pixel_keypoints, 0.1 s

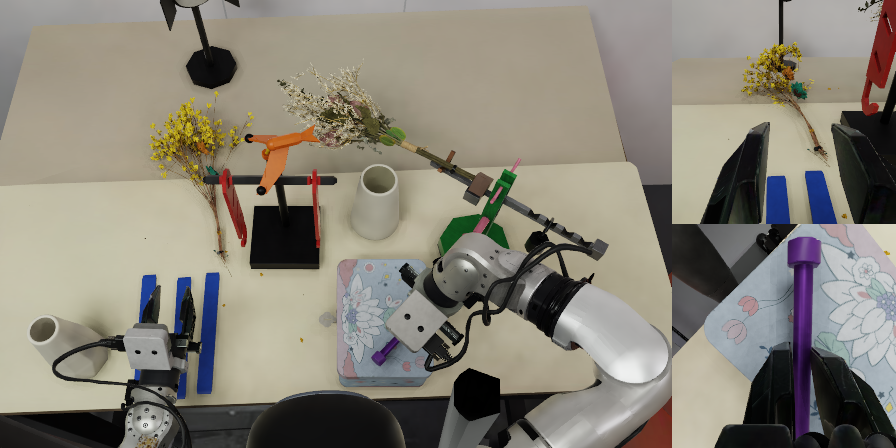R 94 140 778, -32 59 74, -72 -66 21, 10. L -224 96 797, 1 -89 45, 100 1 -1, 34. Camera 864, -1 -46 -89

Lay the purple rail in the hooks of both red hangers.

R592584499551650506541633502 L323737500357605500314605501
